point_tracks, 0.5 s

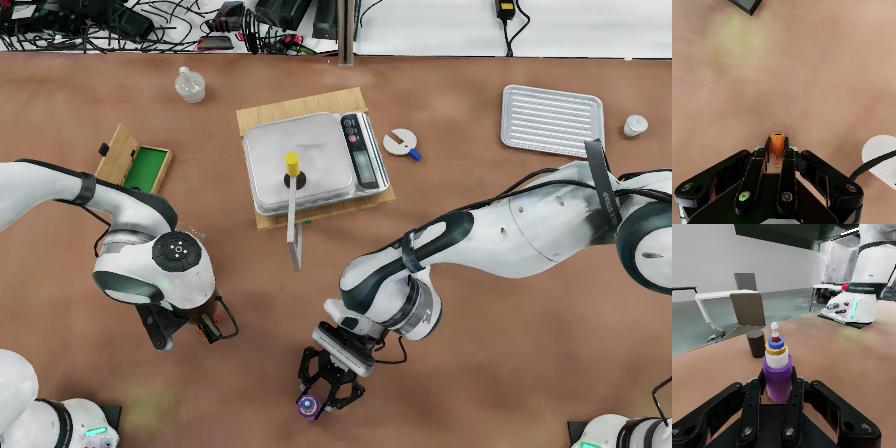R -49 349 914, -55 83 6, -79 -54 27, 41. L -277 216 1012, -11 50 86, -56 -75 36, 22. Camera 1023, -1 -42 -91
0: (344.9, 354.8, 0.906)
1: (322.9, 416.1, 0.906)
2: (298.3, 395.7, 0.922)
10: (197.7, 305.4, 0.909)
11: (200.9, 317.4, 1.019)
12: (210.0, 333.6, 1.004)

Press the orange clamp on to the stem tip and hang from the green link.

0: (344.8, 354.8, 0.906)
1: (314.5, 409.2, 0.911)
2: (306.4, 402.5, 0.916)
10: (196.7, 304.0, 0.893)
11: (202.0, 320.0, 1.000)
12: (206.6, 328.0, 0.993)
